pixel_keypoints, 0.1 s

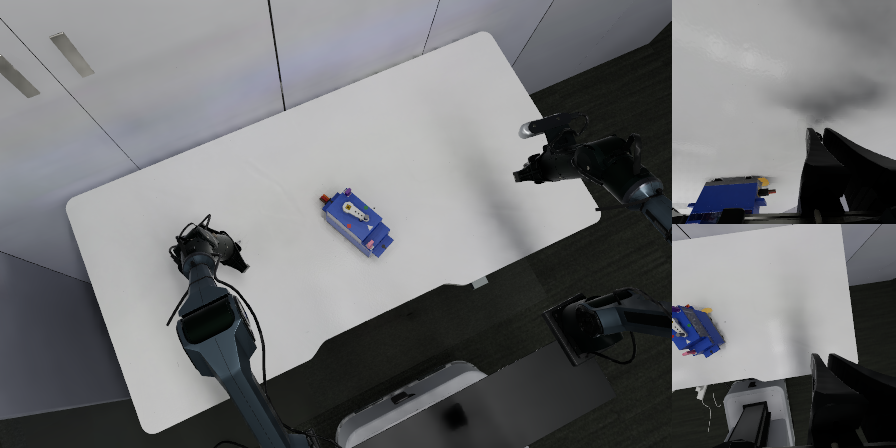R 390 -112 1027, -11 -4 99, 95 -31 9, 16. L -241 57 1211, 12 5 99, -74 -66 13, 14. Camera 1229, 2 -26 -96

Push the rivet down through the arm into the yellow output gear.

R729409500687421500705411500 L387533493398527494402538496
